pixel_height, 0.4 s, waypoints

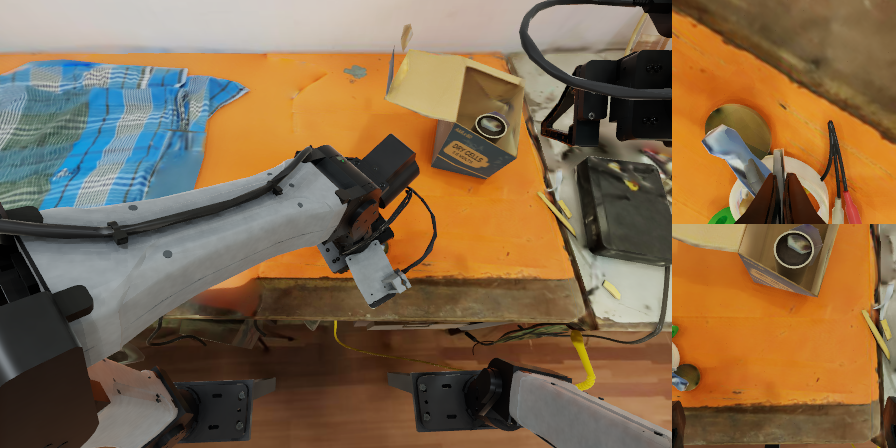R 276 246 226, -1 88 47, 100 1 0, 98. L 46 493 174, 19 98 8, -85 20 -49, 6. Camera 567, 1 91 41, 100 -2 0

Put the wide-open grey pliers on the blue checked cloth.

L365241092505500495494
